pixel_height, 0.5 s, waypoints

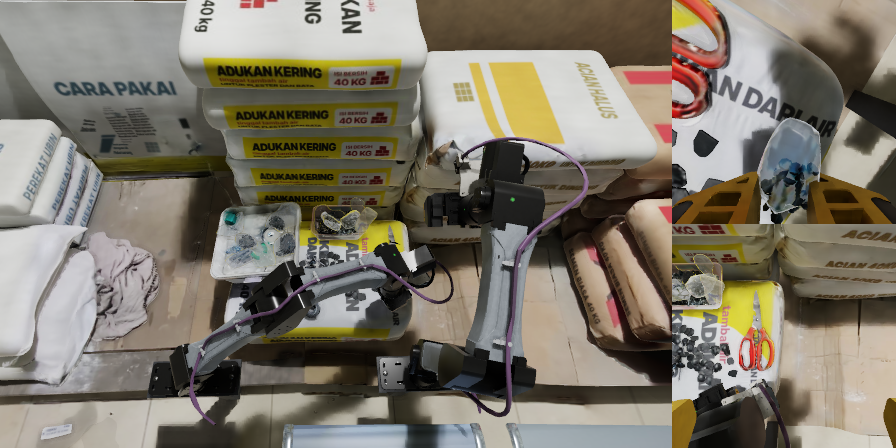R 263 654 392, 0 88 47, 100 -2 3, 93. L 169 953 304, 18 98 0, 46 -8 -88, 18. Camera 1036, 2 88 48, 100 -2 0

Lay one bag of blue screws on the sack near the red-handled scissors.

R457212381500500500500 L391308009502505507496
